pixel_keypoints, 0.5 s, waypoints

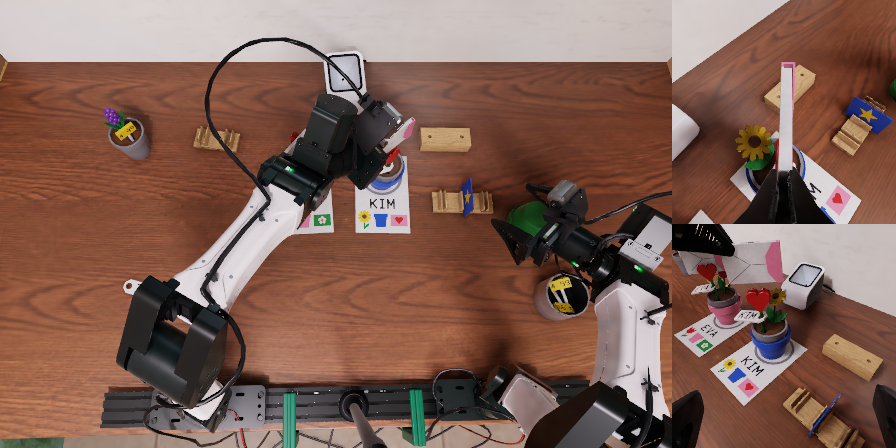R 294 -27 760, -67 -55 50, 72 -65 25, 87. L 75 -135 789, 60 -30 74, 64 73 -23, 6. Camera 926, 3 -33 -94

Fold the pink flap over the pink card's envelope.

R745538499655508499698443500 L503405517546393519538381517
